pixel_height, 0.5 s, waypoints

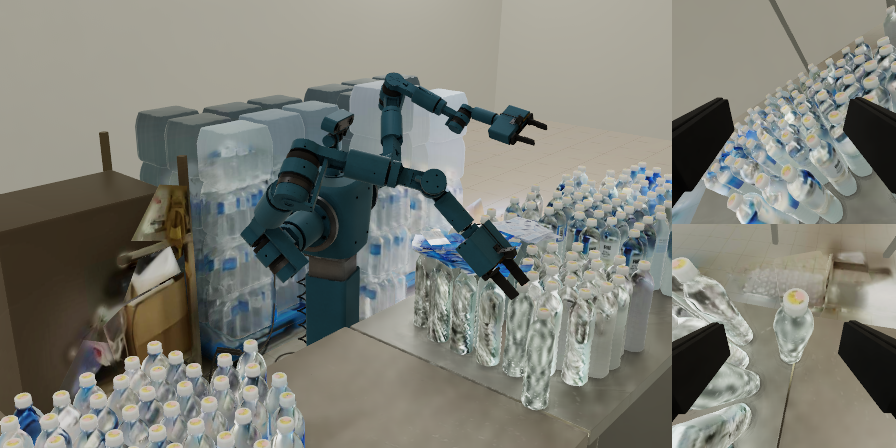R 408 702 1516, 64 68 -35, -49 1 -87, 72. L 700 587 2517, 72 15 -68, -63 54 -55, 72. Base. Camera 984, 0 34 94, 100 0 0

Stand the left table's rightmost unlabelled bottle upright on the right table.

R527296265499500500500 L537134397 B500500500
